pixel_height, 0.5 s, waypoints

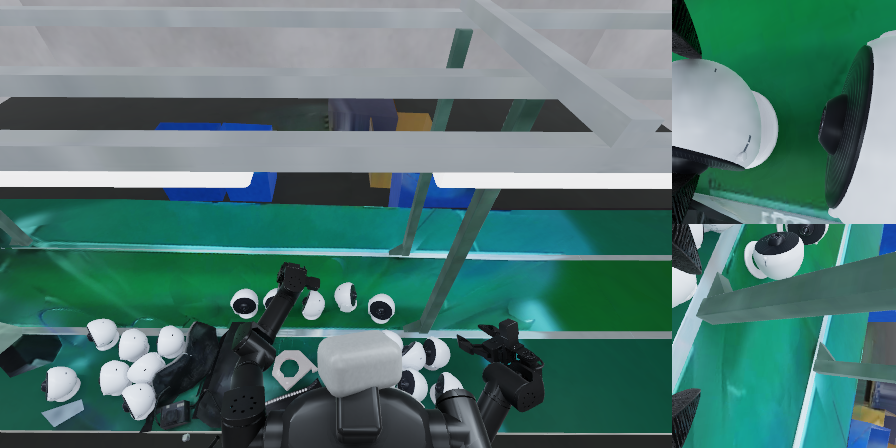R 482 1093 507, -33 58 75, 92 2 39, 92. L -248 1233 712, -34 94 6, -3 5 -100, 90. Camera 1314, 0 73 69, 100 -1 0

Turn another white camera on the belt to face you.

L279300068500498500478
